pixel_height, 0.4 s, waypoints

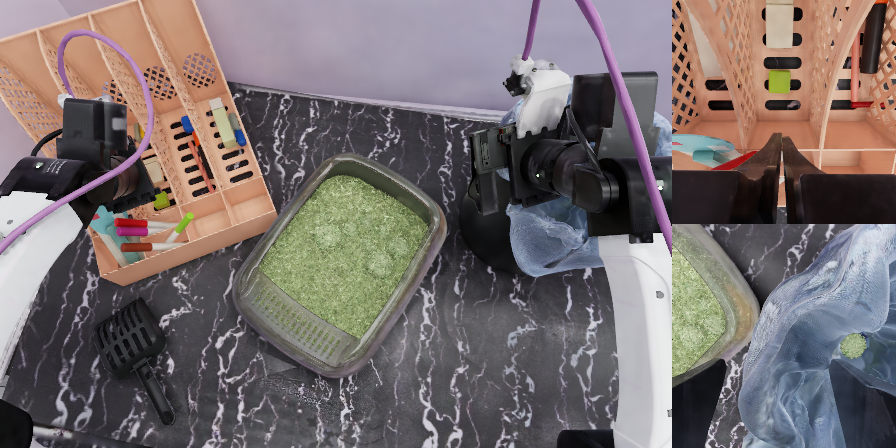R 231 543 254, -18 80 57, 96 2 28, 88. L -318 654 283, -20 85 48, 93 0 38, 0. Camera 775, 0 94 33, 100 0 0

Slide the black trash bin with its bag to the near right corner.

R500182226498500498500 L144193121501500501500
